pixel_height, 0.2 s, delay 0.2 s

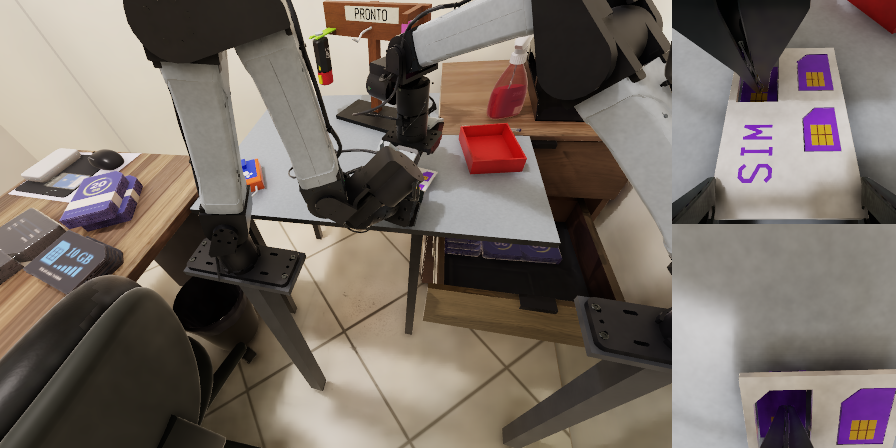R 104 427 532, 2 100 -1, 83 -2 -56, 0. L 75 428 457, 46 54 70, 84 0 -55, 67. Camera 438, -10 73 68, 99 14 0

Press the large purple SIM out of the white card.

R414151058505501503500 L402196009500500500459
